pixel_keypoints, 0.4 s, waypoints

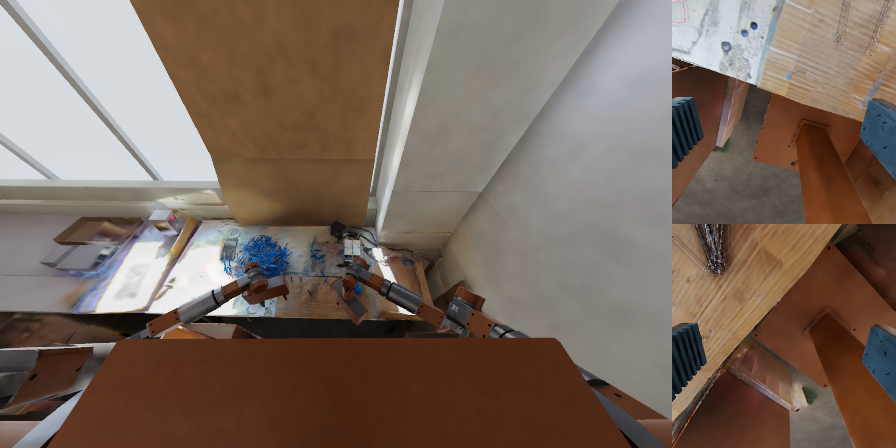R 45 368 797, 1 66 75, 64 57 -51, 88. L -272 336 829, 1 66 75, 95 -23 20, 88. Base. Camera 985, -1 -66 -75

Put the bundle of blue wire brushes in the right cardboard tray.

R512614500502614500519645500 L431597500 B520496500
